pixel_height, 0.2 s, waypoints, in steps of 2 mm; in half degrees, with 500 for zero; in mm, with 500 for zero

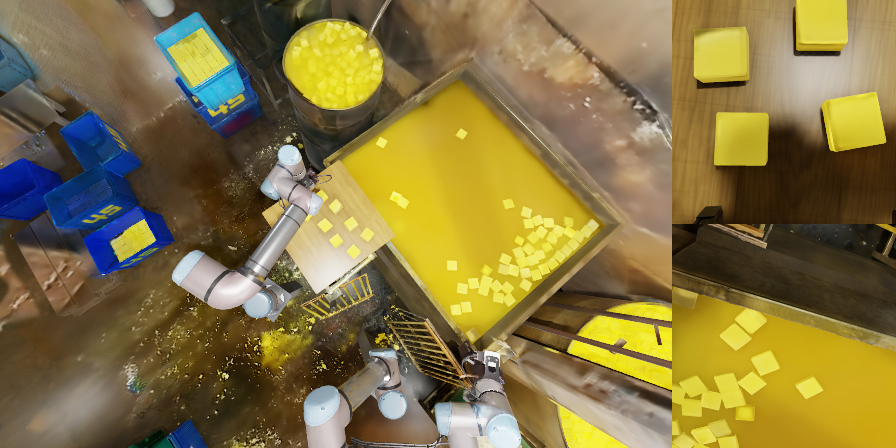R 498 1006 -282, 28 87 40, -81 -1 59, 88. L -148 1197 362, 6 99 -11, -75 -3 -66, 87. Camera 2077, 0 99 16, 100 0 0

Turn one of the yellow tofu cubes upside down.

L308194422517501526500
